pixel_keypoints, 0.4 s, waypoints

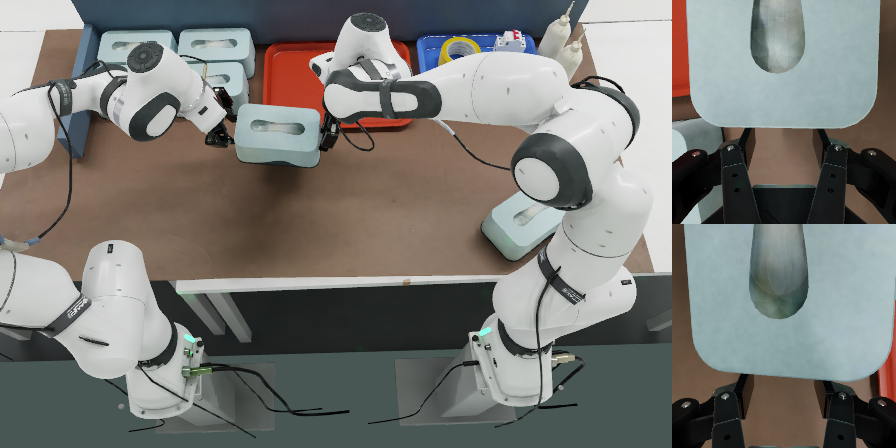R -27 -204 1267, -26 51 82, 7 -84 54, 52. L -249 -225 1274, 28 23 93, -8 97 -21, 54. Camera 1175, 0 -43 -90

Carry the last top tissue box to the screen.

R467319500452391494454354499 L365344494392397492395350494
